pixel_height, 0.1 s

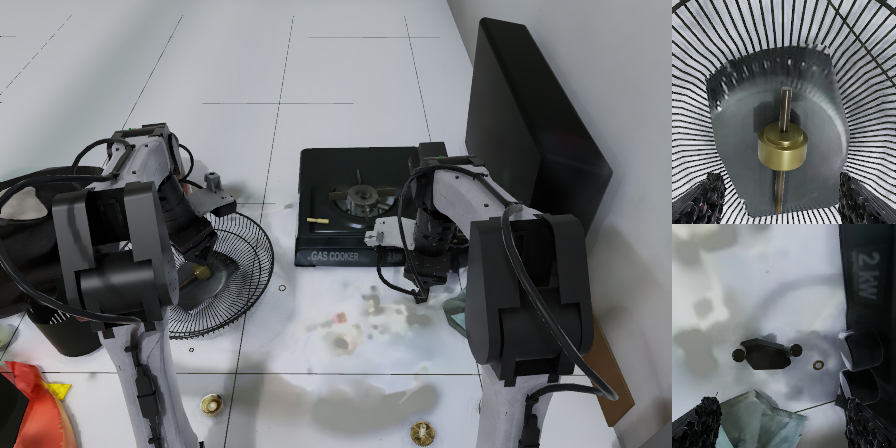R 151 662 540, 3 98 19, 22 -19 96, 63. L -249 661 577, 9 99 11, 72 1 -69, 58. Camera 745, 0 72 70, 100 0 0

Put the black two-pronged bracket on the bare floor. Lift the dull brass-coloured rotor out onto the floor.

R424273074496499499499 L195253082498500500499
